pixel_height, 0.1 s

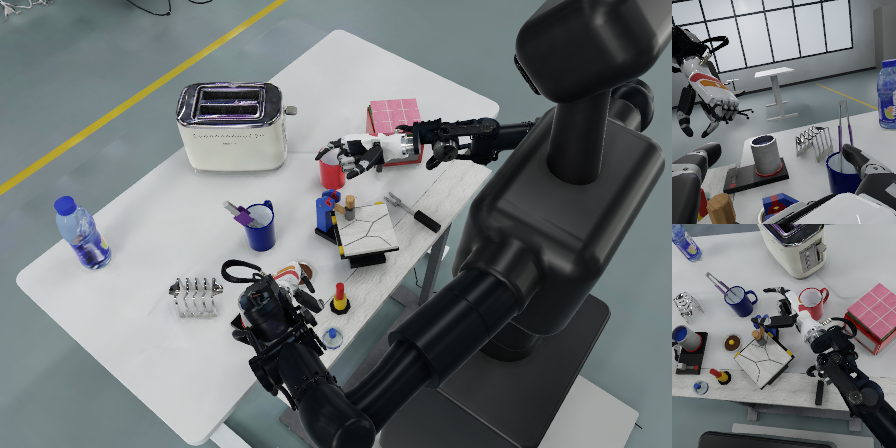R -7 922 834, -72 -9 -69, -69 18 70, 88, tips -15 79 203, -18 189 212, -23 117 143, -43 121 142, -62 127 142. L -43 967 540, 60 80 2, -32 22 92, 30, tips 1 120 183, 6 176 185, 14 135 130, 34 139 128, 53 146 128. Camera 1135, 0 81 59, 100 0 0

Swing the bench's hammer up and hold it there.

R333166212500500500502t500500500i500499500 L315293166504512513505t500500500i500500500l500500500
